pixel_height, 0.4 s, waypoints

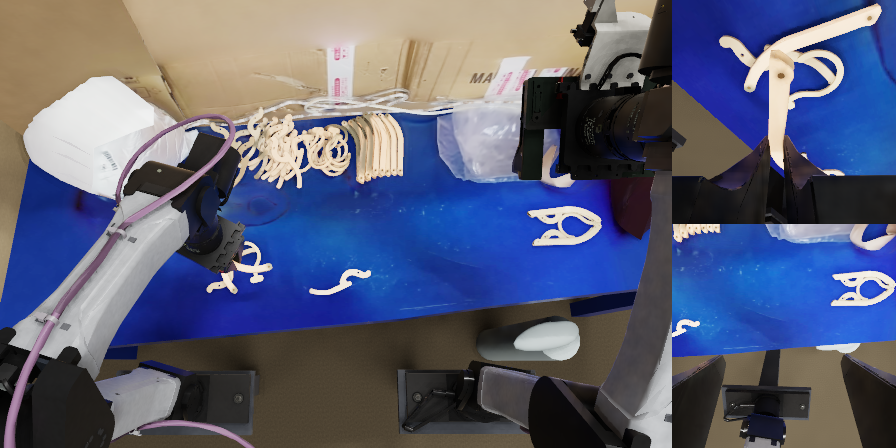R 256 495 224, -2 89 46, 100 1 3, 87. L -168 724 151, -12 99 -3, 44 8 89, 9. Camera 811, 0 96 28, 100 0 0

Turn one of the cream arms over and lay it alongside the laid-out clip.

R542166317506501505459 L232253124507499497492
